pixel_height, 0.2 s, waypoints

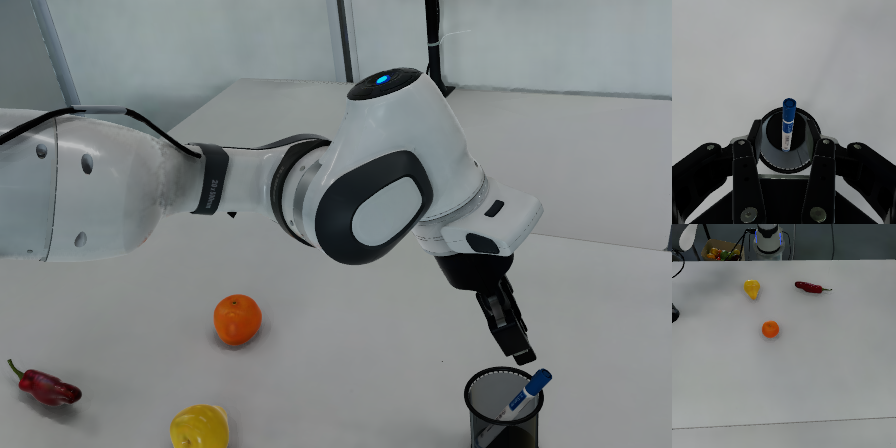R 127 580 623, 34 94 0, 0 0 -100, 44. Camera 757, -7 54 84, 99 14 0

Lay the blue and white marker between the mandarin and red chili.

R525353161500500500501
